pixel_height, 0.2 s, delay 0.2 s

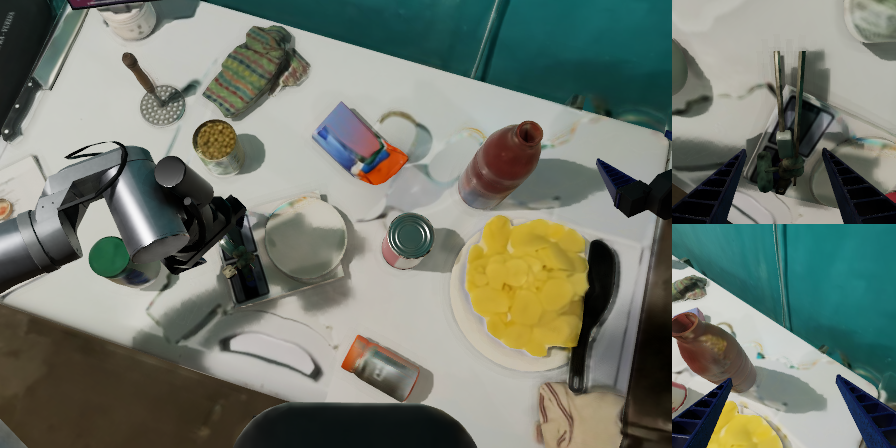R 398 658 256, -31 59 75, 92 1 38, 103. L -189 845 169, 8 99 7, 72 -10 68, 78. Camera 910, 0 97 23, 100 0 0

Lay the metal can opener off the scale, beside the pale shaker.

L223244051500500500501
